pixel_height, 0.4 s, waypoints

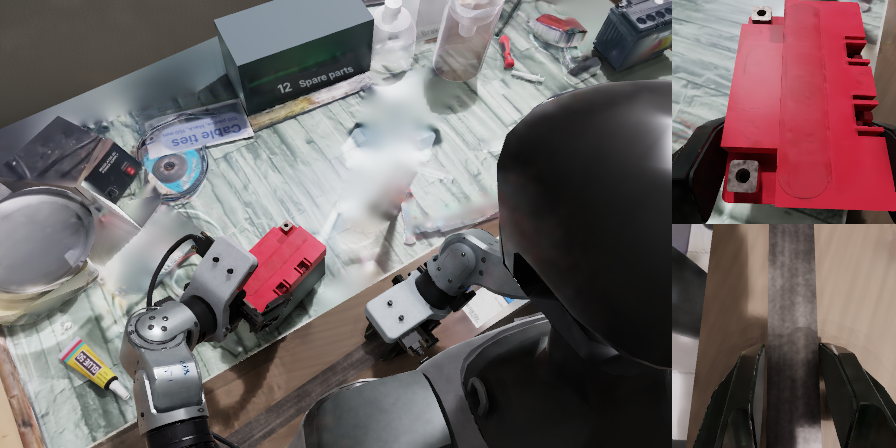R 55 690 188, -53 76 -36, -56 0 83, 29. L -88 633 250, 54 58 61, 76 -1 -65, 69. Camera 701, 0 89 46, 100 0 0

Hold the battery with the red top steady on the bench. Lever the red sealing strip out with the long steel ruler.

R385336026499501497471 L262277082500499499459
